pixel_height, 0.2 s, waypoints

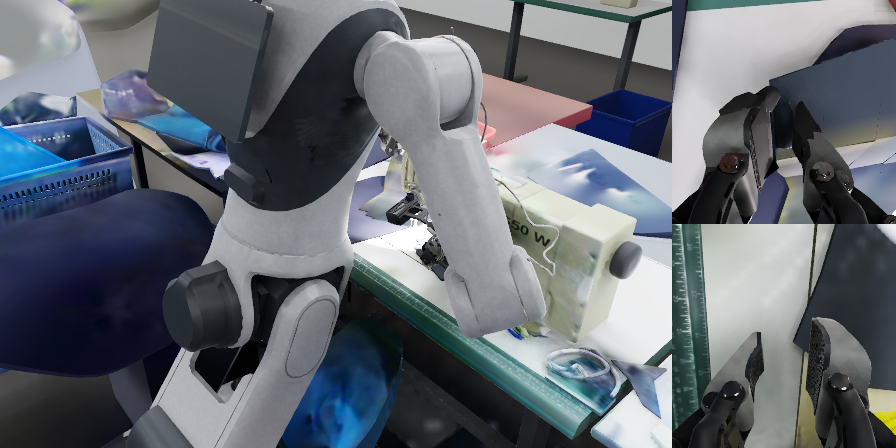R 203 740 1075, -13 86 49, 72 -26 65, 28. L 173 723 1604, 25 95 18, 89 -16 -42, 8. Camera 796, 0 52 86, 100 0 0

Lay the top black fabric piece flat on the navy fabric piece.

R432261056500500500499 L386156057502518504492
